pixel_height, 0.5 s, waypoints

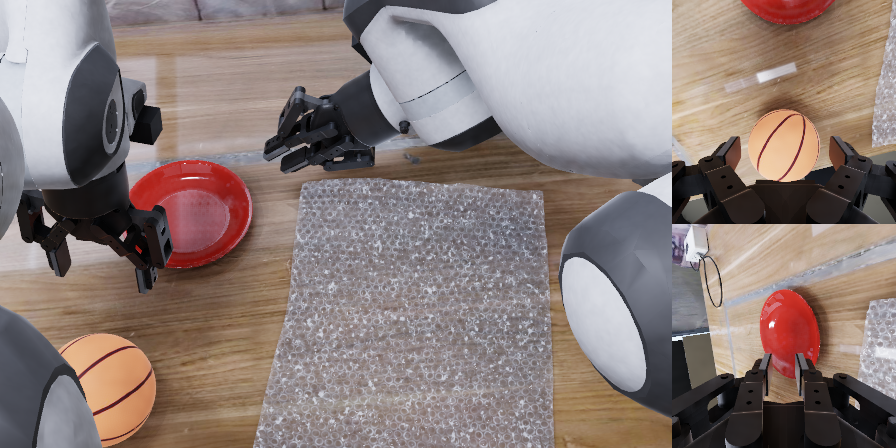R -56 763 617, -76 65 4, 65 76 -4, 22. L -229 728 438, -5 98 -20, 98 0 -22, 79. Camera 894, 0 83 56, 100 0 0

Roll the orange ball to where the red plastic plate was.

R289155132500500499501 L104274165500500500501
